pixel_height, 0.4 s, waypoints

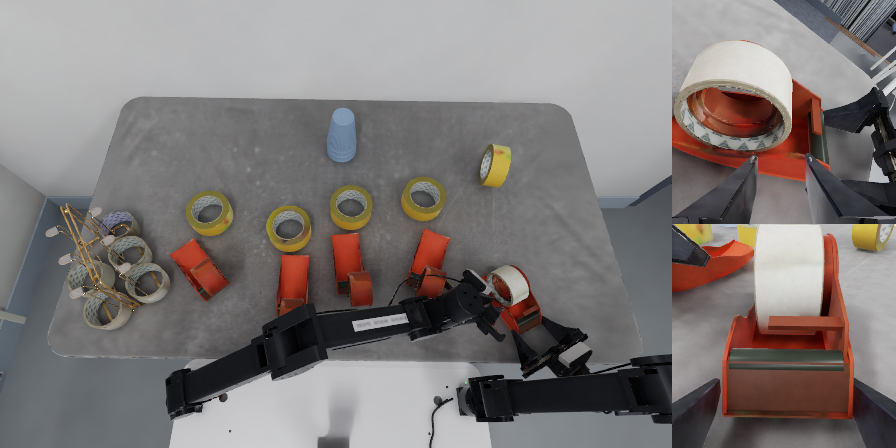R 456 883 151, -45 28 85, 89 1 46, 73. L 363 828 188, 87 45 22, 43 -44 -79, 27. Camera 907, 1 91 42, 100 -1 0

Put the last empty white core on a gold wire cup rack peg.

R528326025501500501481 L496305084501502499501
